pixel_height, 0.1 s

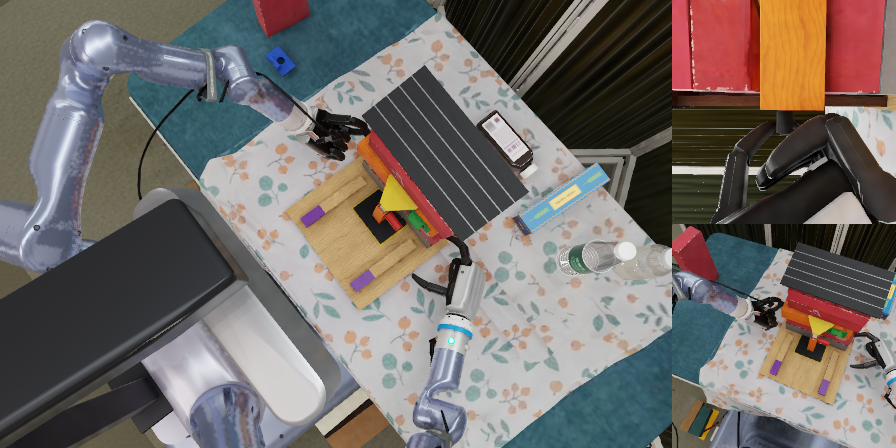R 201 1029 94, -70 22 68, 67 -12 73, 94, tips -35 39 129, -36 148 138, -33 84 80, -50 84 71, -68 90 65. L 61 973 346, 93 0 37, 0 100 0, 15, tips 45 72 128, 50 112 133, 39 83 80, 54 85 69, 70 91 59. Camera 1108, 0 99 16, 100 0 0

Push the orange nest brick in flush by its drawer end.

R434256079500500500505t500501500i500499500m500500500r500500500 L369131136501502500485
